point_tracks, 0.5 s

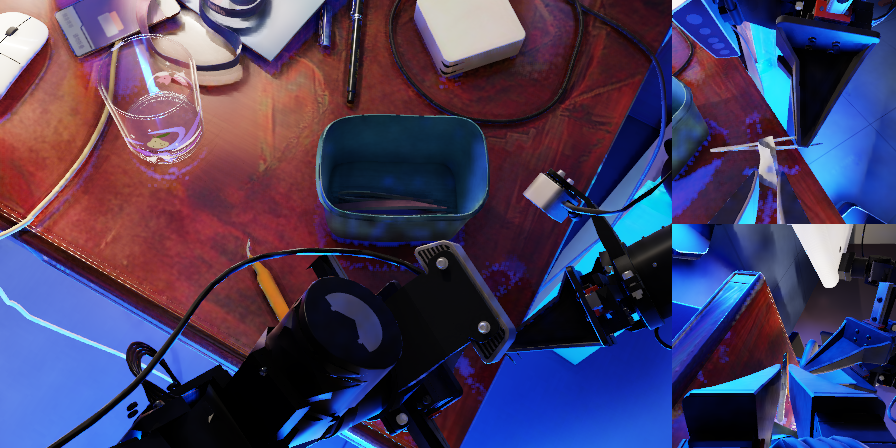R 134 87 636, -84 46 30, -38 -9 -92, 5. L 83 81 626, 68 -16 71, 50 81 -30, 12. Camera 689, 4 -36 -93
0: (673.9, 271.0, 0.599)
1: (521.3, 341.9, 0.647)
2: (515.0, 343.2, 0.624)
10: (337.4, 383.3, 0.540)
11: (462.3, 354.5, 0.621)
12: (438.9, 317.3, 0.631)

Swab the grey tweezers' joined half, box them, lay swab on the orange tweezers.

0: (675.2, 267.5, 0.596)
1: (518.5, 335.8, 0.640)
2: (513.9, 336.5, 0.621)
10: (336.4, 380.4, 0.540)
11: (459.9, 347.4, 0.621)
12: (439.3, 315.4, 0.629)
